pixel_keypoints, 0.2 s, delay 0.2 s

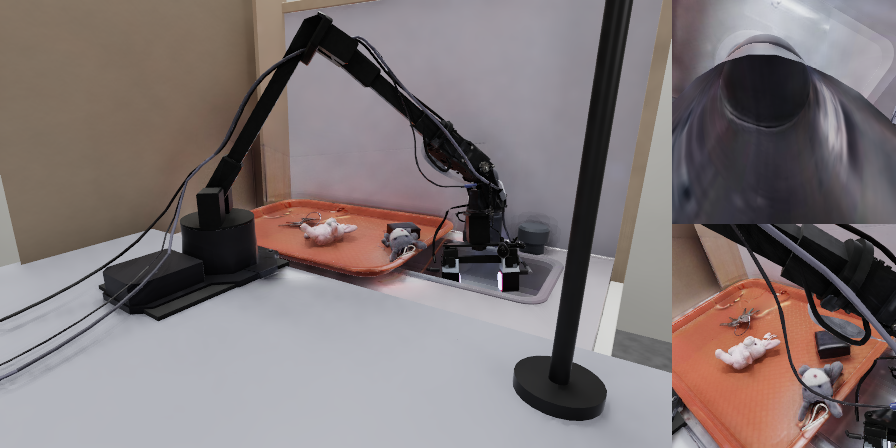R 211 88 644, 5 99 9, 98 -3 -20, 51. Camera 257, -1 -96 -29

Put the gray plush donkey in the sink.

R647422451624552461681547464
